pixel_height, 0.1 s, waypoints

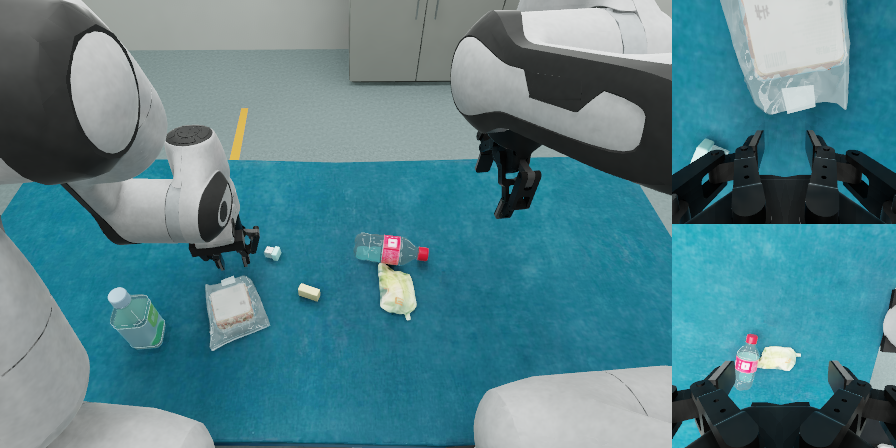R 224 459 438, 0 100 2, 10 2 -100, 85. L -225 733 504, 0 100 -1, -98 0 -18, 40. Camera 772, -1 77 63, 100 1 0

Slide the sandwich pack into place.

L236269021499501500501
